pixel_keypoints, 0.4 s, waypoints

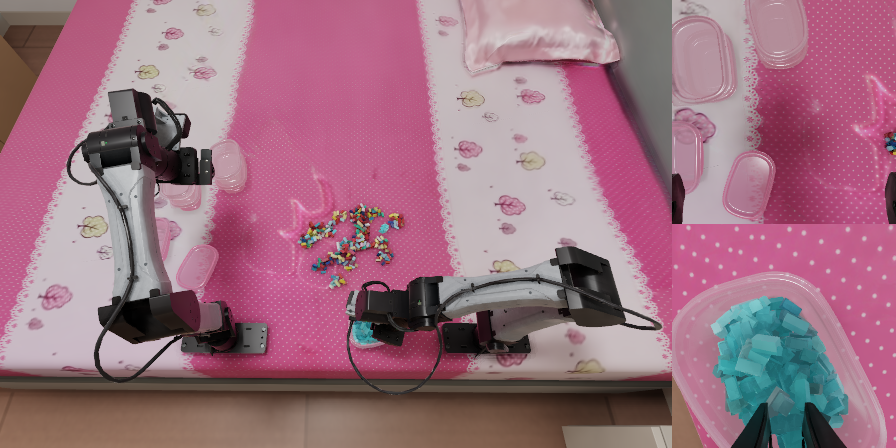R 99 231 890, -24 38 89, 29 -85 44, 18. L -305 -107 788, 3 -1 100, 100 0 -3, 98. Camera 966, -1 -46 -89

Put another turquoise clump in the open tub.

R562636503541657507543644498 L323409500
